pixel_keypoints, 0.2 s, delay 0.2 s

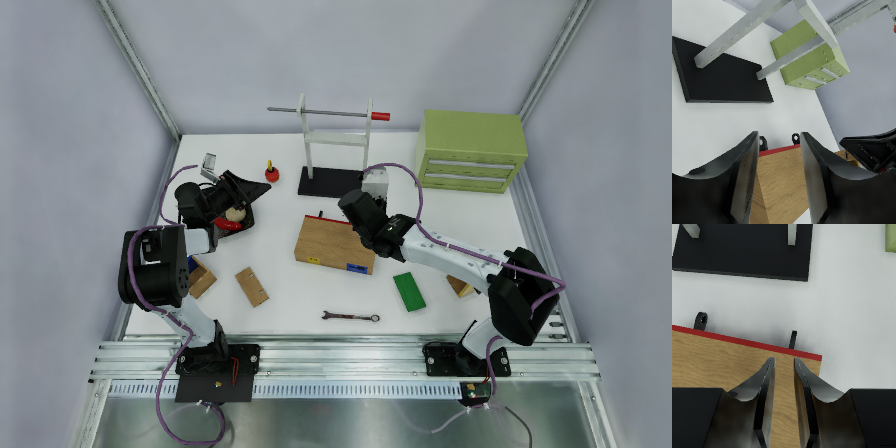R 76 -29 935, -1 -45 89, 100 2 1, 17. L -194 -99 967, 68 -62 39, 42 -10 -90, 36. Camera 951, -1 -51 -86

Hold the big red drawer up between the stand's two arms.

R533493527520489538540492536 L392485500430441504425447496
